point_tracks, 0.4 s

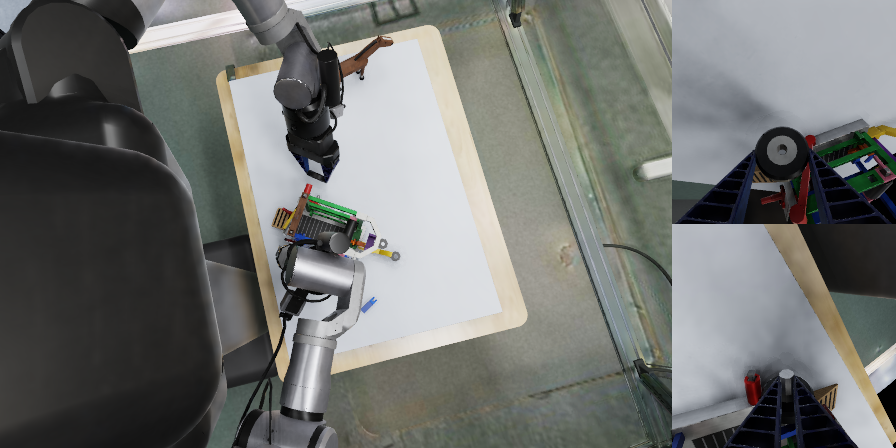R -90 79 961, -28 6 96, -89 -38 -24, 13. L -42 -115 968, 11 51 85, 85 40 -35, 52. Camera 995, 0 -17 -99
0: (307.9, 259.7, 0.846)
1: (303.1, 261.4, 0.965)
2: (289.7, 256.1, 0.957)
10: (309.2, 138.1, 0.866)
11: (330.7, 179.6, 0.956)
12: (304.7, 168.4, 0.981)

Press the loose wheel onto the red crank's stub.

0: (307.9, 259.6, 0.846)
1: (300.4, 260.2, 0.963)
2: (292.4, 257.1, 0.958)
10: (318.3, 145.2, 0.895)
11: (327.3, 188.2, 0.980)
12: (315.3, 184.6, 0.989)
